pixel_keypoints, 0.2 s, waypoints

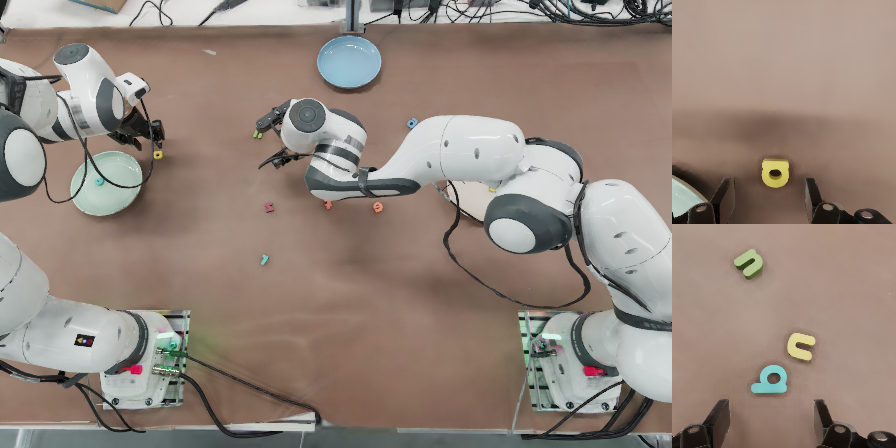R -122 -189 1115, -19 6 98, 79 -59 19, 60. L -523 -220 1126, 0 33 95, 99 -14 4, 52. Camera 1036, -2 -33 -94

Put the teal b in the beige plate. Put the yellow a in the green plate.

R457384525443410523463389522 L300353530331386526309390528
